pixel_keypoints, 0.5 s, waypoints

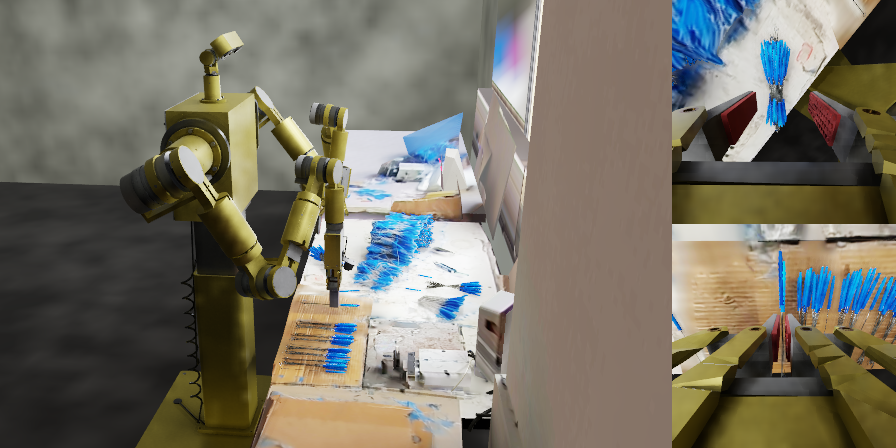R -4 198 1758, 0 94 34, -12 34 -93, 6. L -29 19 2087, -14 96 26, -84 2 -54, 57. Camera 851, 0 -94 -34

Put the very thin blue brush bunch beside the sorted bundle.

R524496484525560482524564486 L496453500479510499502509501
